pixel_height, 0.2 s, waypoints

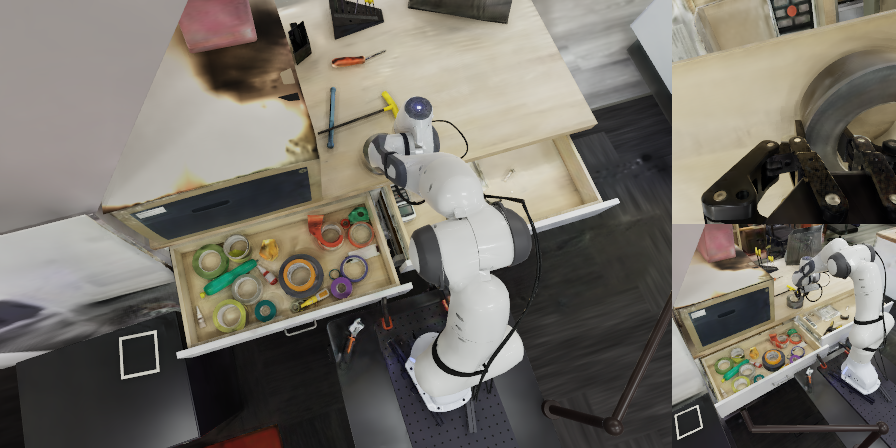R 207 1234 618, 0 99 14, -100 1 -7, 32. Camera 1269, 0 96 29, 100 0 0

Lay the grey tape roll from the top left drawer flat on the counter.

R397153034499499502472
